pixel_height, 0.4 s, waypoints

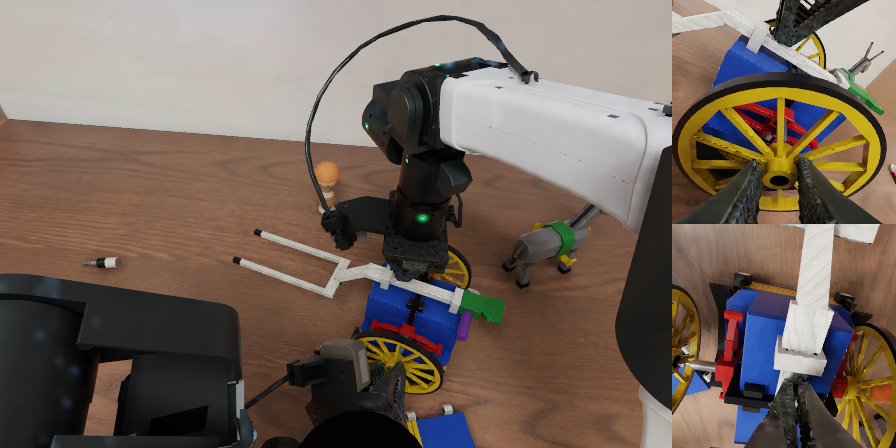R 99 437 348, 0 100 1, 13 -1 99, 0. L 73 483 234, 48 20 85, 79 -52 -32, 19. Camera 567, 2 71 70, 100 -3 0

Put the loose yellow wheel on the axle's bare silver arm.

R408285117496500497500 L389378083500502501483
